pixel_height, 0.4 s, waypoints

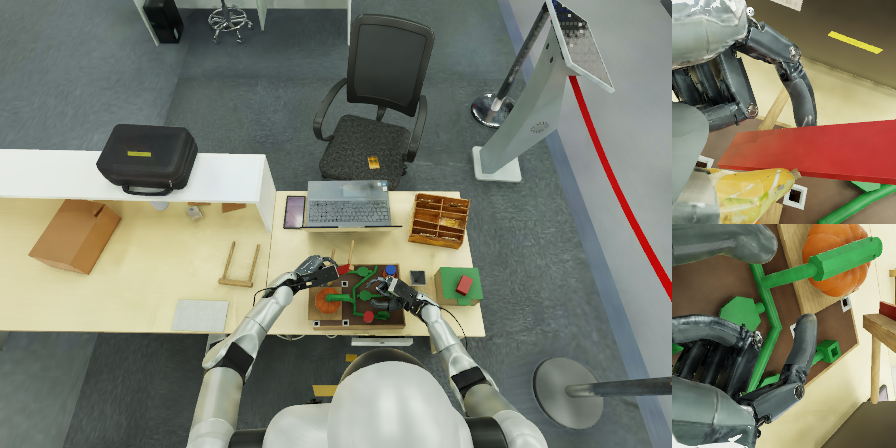R 105 1133 327, -96 17 -21, -22 -3 97, 38, tips 26 105 128, 18 150 137, 2 107 74, -20 110 78, -39 109 74. L -11 1120 398, 75 65 -14, -8 -12 -99, 29, tips 56 -112 115, 58 -148 129, 28 -105 68, 7 -114 72, -12 -119 68. Camera 1291, -1 89 46, 100 1 0

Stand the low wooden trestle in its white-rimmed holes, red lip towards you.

R381291167492505518499i500500500m500500500r500500500 L358279202500487473471t500500500i500500500
